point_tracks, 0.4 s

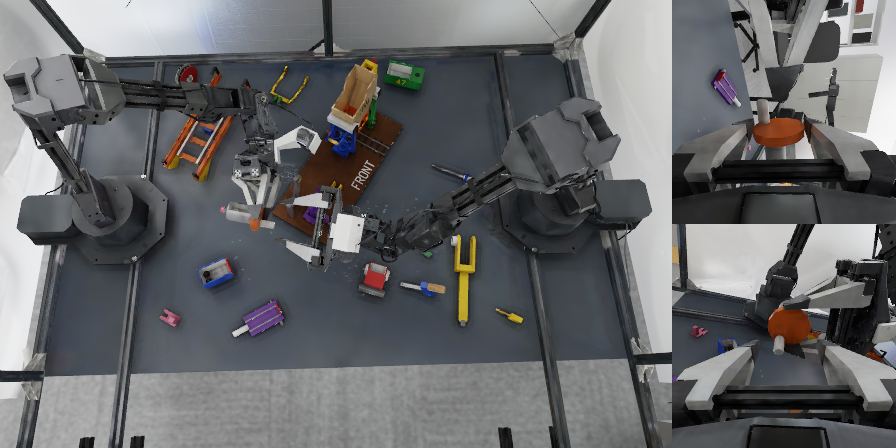R -94 -5 824, -98 -17 7, 17 -98 -2, 62. L -143 -19 825, 6 100 -3, -9 -3 -100, 55. Camera 968, -1 -30 -95
0: (349.4, 232.8, 0.815)
1: (280.7, 243.3, 0.824)
2: (288.4, 199.2, 0.823)
10: (254.0, 148.5, 0.829)
11: (251.7, 212.8, 0.788)
12: (262.6, 214.8, 0.863)

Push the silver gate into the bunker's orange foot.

0: (344.9, 231.7, 0.815)
1: (276.1, 242.2, 0.823)
2: (283.9, 197.7, 0.822)
10: (254.1, 148.4, 0.829)
11: (254.9, 213.3, 0.808)
12: (259.9, 214.2, 0.842)
